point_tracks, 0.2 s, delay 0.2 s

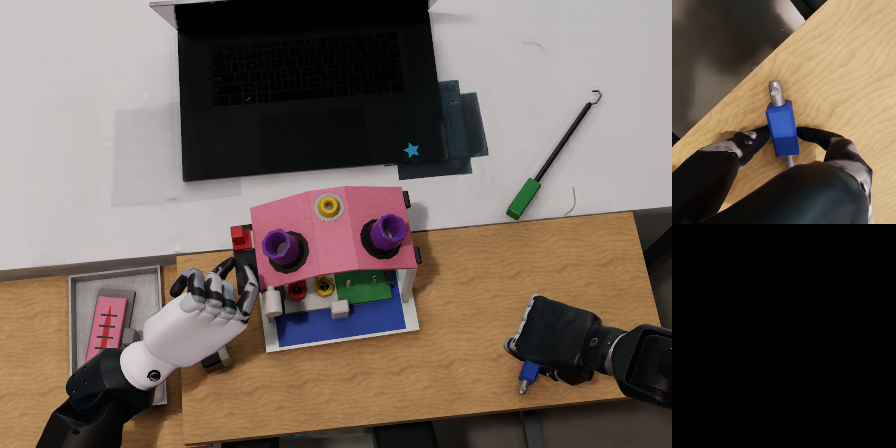R 251 179 1121, 0 43 90, -82 -52 24, 19, tips 10 93 161, 10 138 177, -5 100 117, -19 108 113, -38 117 111. L -109 43 986, 34 -83 45, 79 -1 -62, 5, tips 11 109 156, 11 144 158, 26 112 111, 34 109 111, 57 108 108. Camera 1117, 0 -37 -93
0: (554.4, 333.9, 1.013)
1: (546.4, 372.5, 1.116)
2: (519.5, 355.4, 1.125)
3: (0.010, 0.093, 0.161)
4: (0.010, 0.138, 0.177)
5: (-0.005, 0.100, 0.117)
6: (-0.019, 0.108, 0.113)
7: (-0.038, 0.117, 0.111)
10: (195.2, 357.5, 0.932)
11: (247.1, 262.0, 0.978)
12: (231.0, 261.7, 0.993)
13: (0.011, 0.109, 0.156)
14: (0.011, 0.144, 0.158)
15: (0.026, 0.112, 0.111)
16: (0.034, 0.109, 0.111)
17: (0.057, 0.108, 0.108)

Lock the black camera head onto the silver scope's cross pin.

0: (555.0, 334.7, 1.014)
1: (540.7, 369.4, 1.119)
2: (527.0, 360.7, 1.124)
10: (202.8, 381.8, 0.930)
11: (251.3, 276.2, 0.968)
12: (214.5, 291.4, 1.019)
13: (0.010, 0.097, 0.159)
14: (0.011, 0.165, 0.162)
